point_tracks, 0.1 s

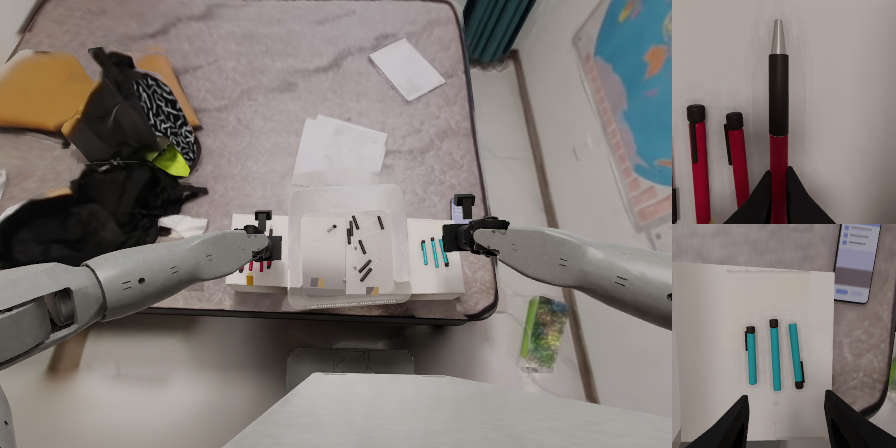R 308 37 872, 0 5 100, 100 -3 0, 46. L -195 79 969, 1 17 98, 100 -1 0, 9. Base. Head 0 68. Camera 1094, 0 -37 -93
0: (472.1, 237.3, 0.752)
1: (440.9, 238.3, 0.872)
2: (465.8, 237.5, 0.872)
10: (259.5, 246.7, 0.851)
11: (274.0, 251.1, 0.969)
12: (264.2, 251.2, 0.970)
base: (0.000, 0.000, 0.000)
head: (0.000, 1.187)

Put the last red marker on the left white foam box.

0: (472.1, 237.3, 0.752)
1: (440.8, 238.4, 0.872)
2: (466.0, 237.6, 0.872)
10: (261.2, 249.4, 0.867)
11: (273.8, 253.5, 0.985)
12: (267.0, 253.6, 0.985)
